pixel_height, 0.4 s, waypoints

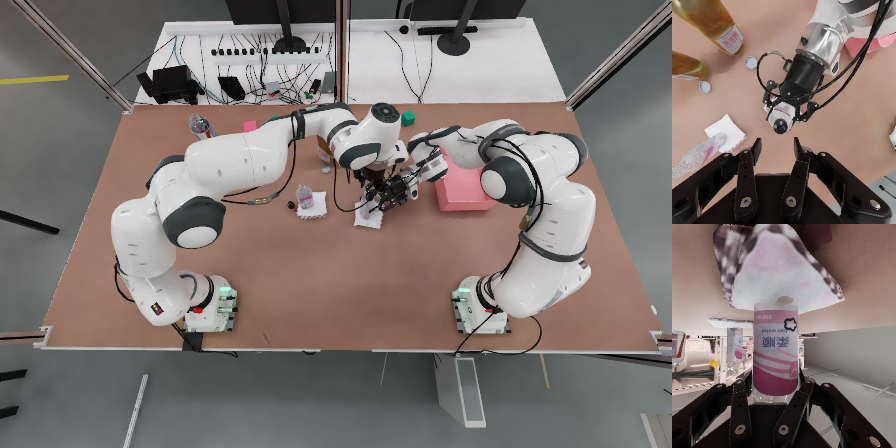R 109 932 441, -85 17 -50, 51 0 -86, 65. L 110 803 442, 1 100 -1, 83 -2 -56, 55. Camera 1051, -1 93 36, 100 1 0

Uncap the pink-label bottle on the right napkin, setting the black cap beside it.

R366205110500499500460 L371189239501500501501
